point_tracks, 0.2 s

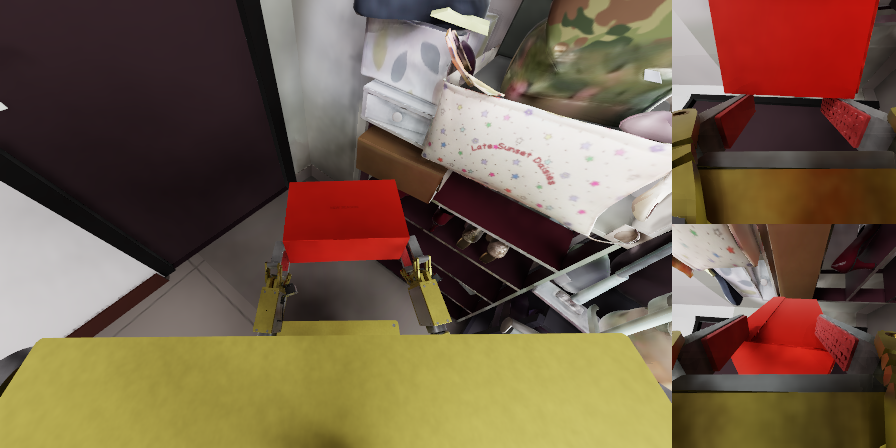R 186 53 608, -21 -90 39, -1 40 92, 72. L -137 64 601, 10 -91 40, 1 40 92, 73. Base. Camera 596, 0 -56 -83
0: (422.3, 289.3, 0.561)
1: (411.6, 237.8, 0.565)
2: (401.3, 249.1, 0.650)
10: (274.8, 295.7, 0.554)
11: (287.6, 253.3, 0.643)
12: (279.7, 242.6, 0.559)
base: (0.000, 0.000, 0.000)

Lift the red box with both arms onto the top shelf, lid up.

0: (421.3, 289.8, 0.560)
1: (410.6, 238.2, 0.565)
2: (399.9, 249.5, 0.649)
10: (275.5, 296.0, 0.553)
11: (288.8, 253.7, 0.644)
12: (280.9, 243.0, 0.559)
base: (0.000, 0.000, -0.004)
